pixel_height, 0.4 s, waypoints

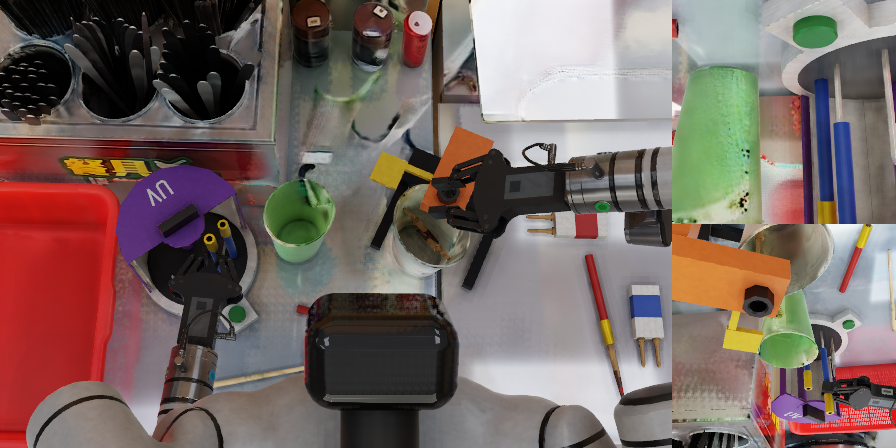R 114 877 332, -84 53 12, -14 0 -99, 25. L -154 1074 338, 10 18 98, -100 0 10, 11. Camera 1220, 0 95 33, 100 0 0

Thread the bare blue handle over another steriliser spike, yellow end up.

R444198343500500500501 L215252137500500500489
